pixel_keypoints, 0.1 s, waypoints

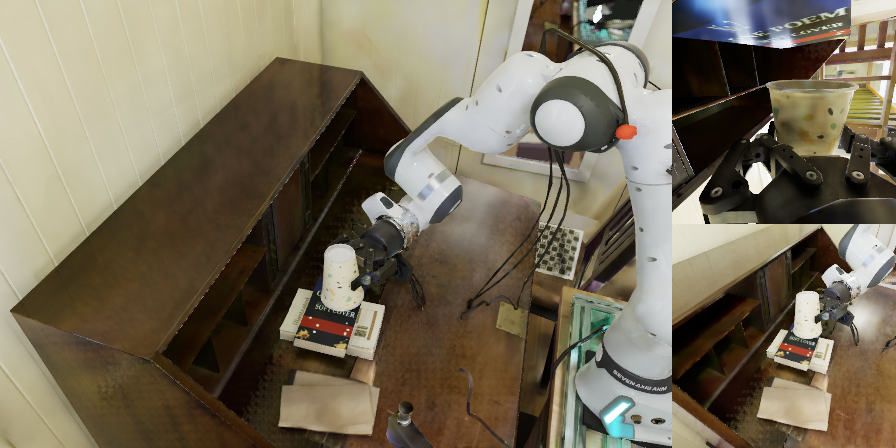R 3 104 1007, -67 49 -56, 74 37 -56, 76. Camera 901, 0 -74 -67

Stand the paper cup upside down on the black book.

R532543507475572508513610511
